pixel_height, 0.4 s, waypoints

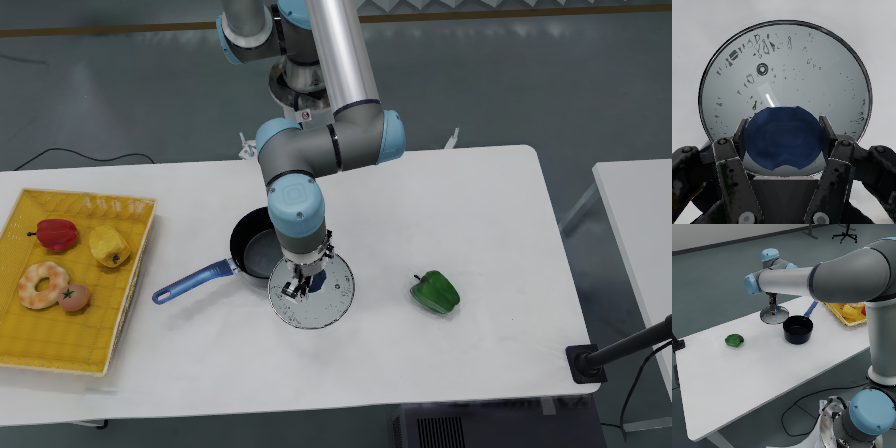R -64 873 321, 0 100 -1, -46 -1 -89, 63. Camera 1022, -2 89 45, 100 2 0

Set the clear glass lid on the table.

R343306141500500500460
